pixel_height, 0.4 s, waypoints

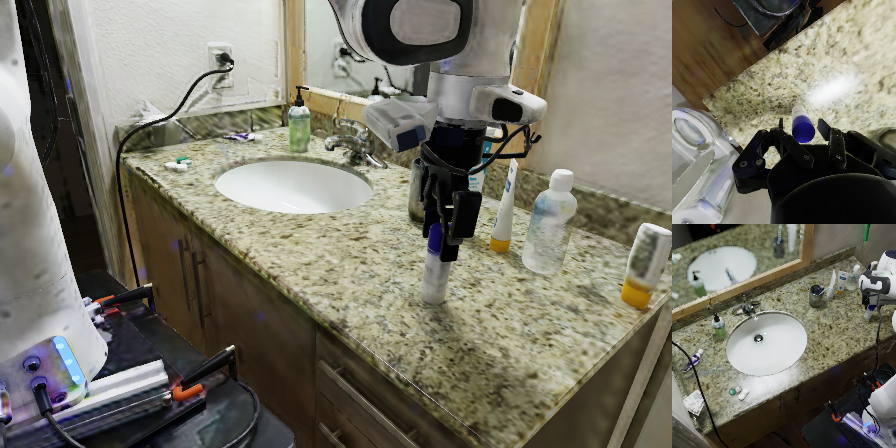R 144 285 542, 0 100 -2, -16 2 99, 64. Camera 377, 1 43 90, 100 -2 0

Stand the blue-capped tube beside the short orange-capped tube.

R438256072502498500460
